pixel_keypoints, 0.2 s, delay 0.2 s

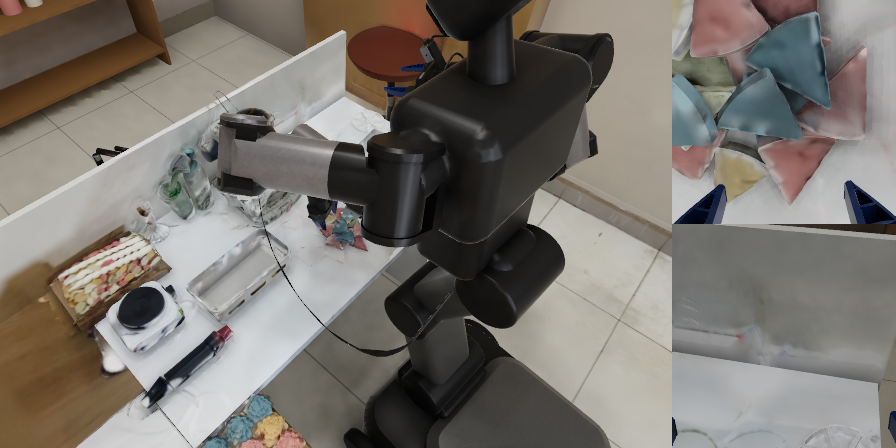R 176 -416 1316, -82 -18 54, 50 -69 53, 102. L -22 -16 1231, 7 54 84, -43 78 -46, 56. Camera 1011, 0 -63 -77

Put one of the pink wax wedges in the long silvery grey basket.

L487463517485515518497486513
